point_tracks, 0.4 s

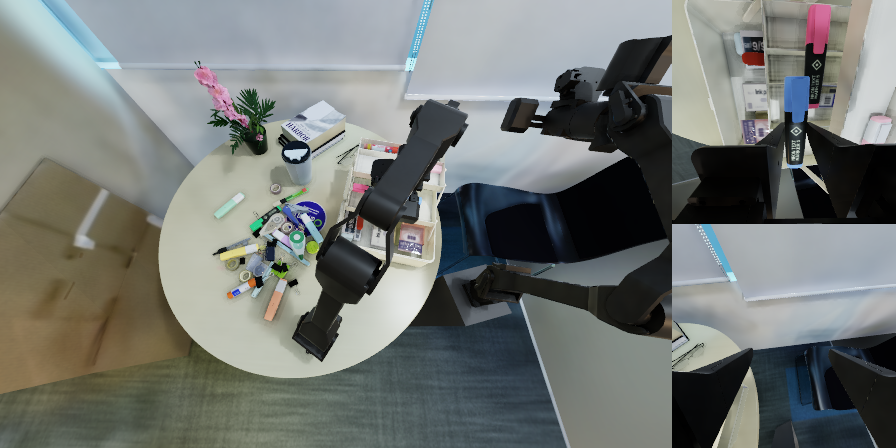R 451 -239 517, 10 -42 90, 99 15 -4, 86. L 162 -70 567, 2 32 95, 21 -93 31, 21. Camera 652, 1 -42 -91
0: (575.5, 121.2, 0.408)
1: (507.1, 118.1, 0.519)
2: (553.6, 124.2, 0.515)
10: (414.7, 170.4, 0.454)
11: (400.6, 189.5, 0.573)
12: (398.7, 203.5, 0.561)

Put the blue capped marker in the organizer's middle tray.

0: (575.5, 121.3, 0.408)
1: (507.0, 118.2, 0.519)
2: (553.6, 124.2, 0.515)
10: (411.6, 175.4, 0.471)
11: (398.4, 194.6, 0.589)
12: (396.9, 204.9, 0.580)
